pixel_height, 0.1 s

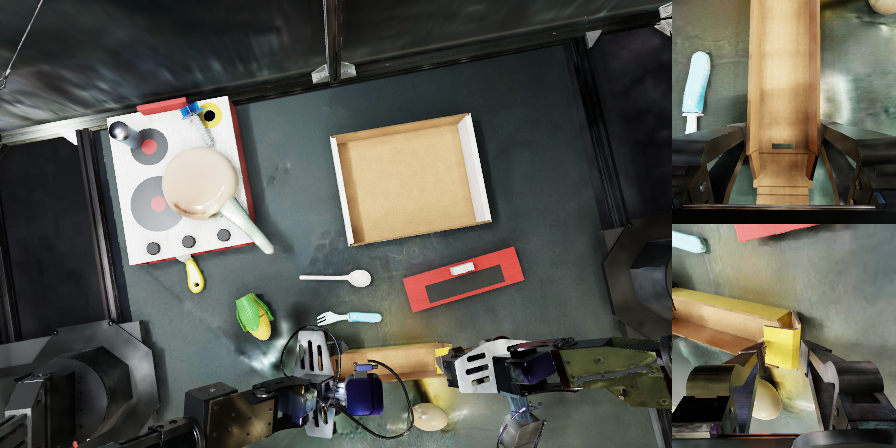R 181 731 -161, -42 89 -18, 89 44 8, 27. L 17 755 -177, 50 87 5, 10 1 -100, 47. Camera 767, 0 100 7, 100 0 0

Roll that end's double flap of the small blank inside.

R443360033502502494501 L346366012500500500490
